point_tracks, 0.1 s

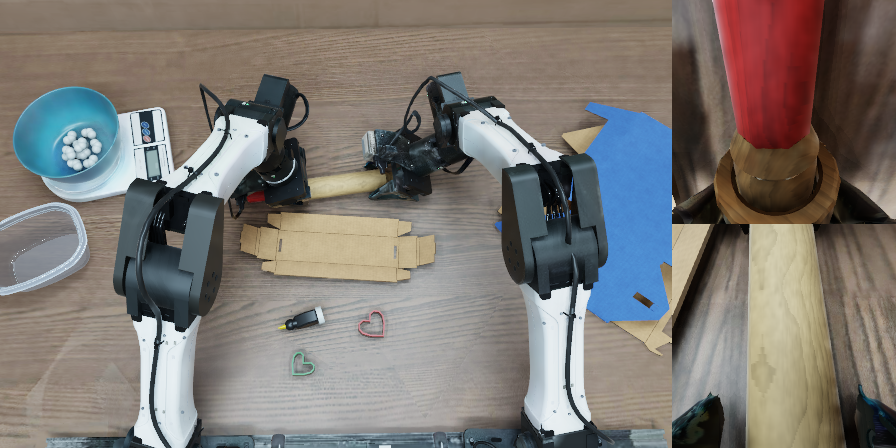R 65 -74 967, -73 33 60, -10 -92 37, 57. L -61 -56 969, 28 32 91, -14 -92 37, 36. Camera 900, -1 -36 -93
0: (432.7, 152.1, 0.895)
1: (377.1, 200.9, 0.953)
2: (371.3, 160.5, 0.981)
10: (273.6, 162.0, 0.861)
11: (298.2, 176.9, 0.980)
12: (302.1, 206.3, 0.959)

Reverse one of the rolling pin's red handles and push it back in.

0: (432.9, 151.8, 0.894)
1: (376.1, 192.8, 0.957)
2: (372.5, 167.9, 0.975)
10: (274.9, 162.2, 0.862)
11: (300.1, 172.3, 0.983)
12: (304.8, 210.2, 0.957)
